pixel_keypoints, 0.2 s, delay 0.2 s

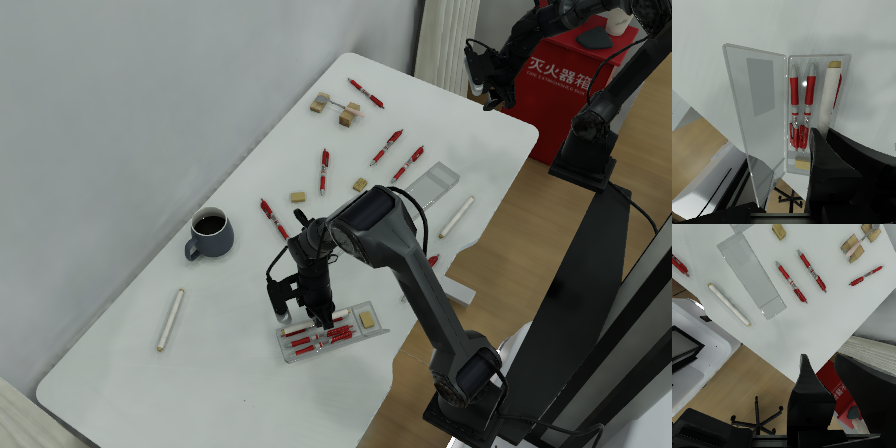R 332 -278 1442, -19 44 88, -22 -89 40, 38. L -34 190 1308, 6 69 72, -32 -67 67, 11. Camera 1232, 0 -58 -82

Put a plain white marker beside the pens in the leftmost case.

R671260500652327501645299499 L480590508483639505486651511
